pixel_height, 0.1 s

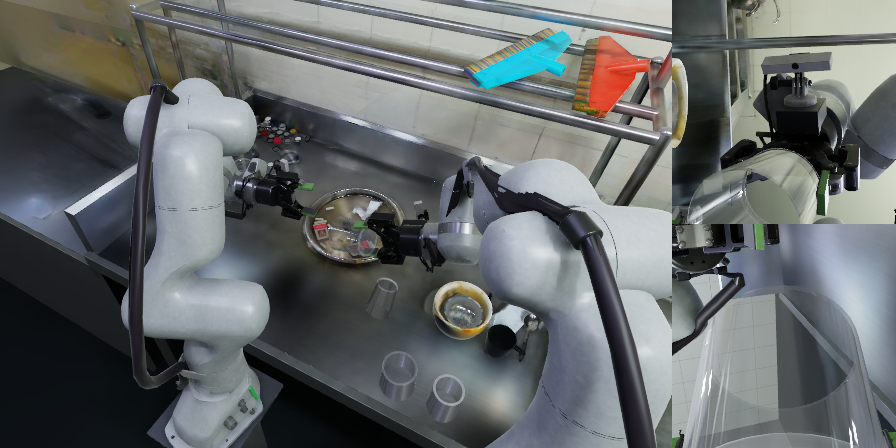R 62 760 751, -88 31 37, 28 95 -13, 83. L -57 747 884, 95 -5 -31, -5 -100 1, 85. Camera 984, 0 69 73, 100 0 0

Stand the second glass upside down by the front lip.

R357244232493498483460 L297203225499503499503
